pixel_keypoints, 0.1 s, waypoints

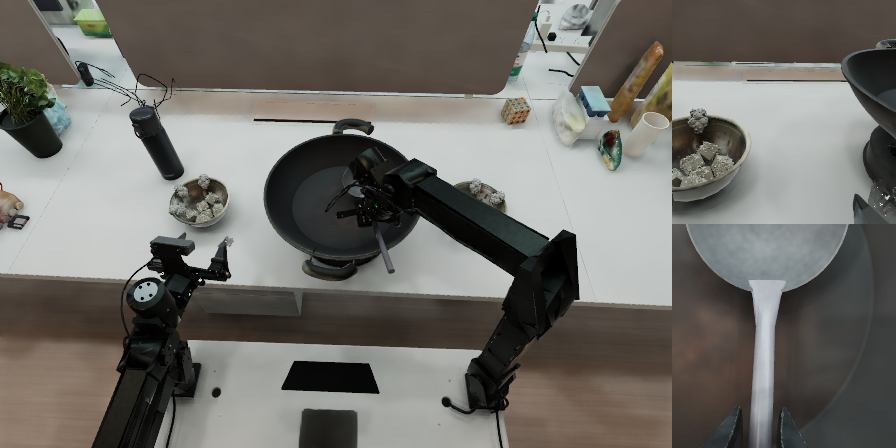R 79 -19 863, -7 14 99, 98 -16 9, 19. L -279 36 833, 20 -76 61, 98 13 -16, 89. Camera 855, -2 -56 -83

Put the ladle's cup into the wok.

R546474509525495507550489508 L343599500
